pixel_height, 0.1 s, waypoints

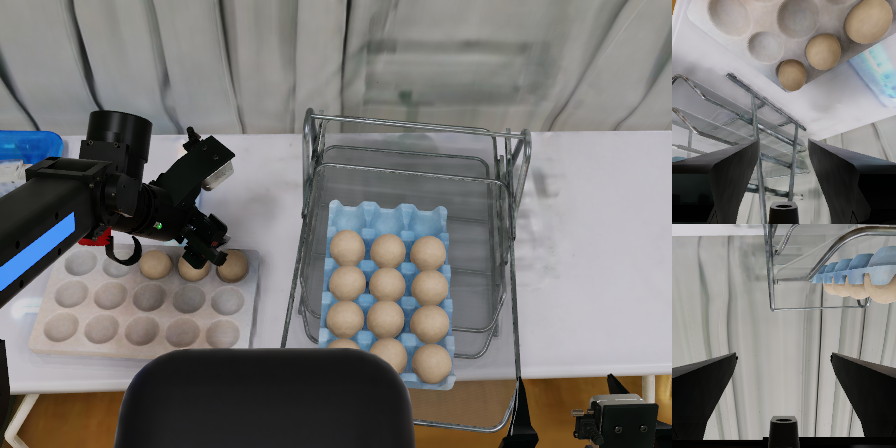R 235 613 264, -5 12 99, -100 -1 -5, 86. L -135 702 508, 44 80 41, -71 3 71, 45. Camera 856, 2 80 59, 100 -3 0

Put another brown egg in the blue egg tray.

R567390243500500500500 L173243108499482504499
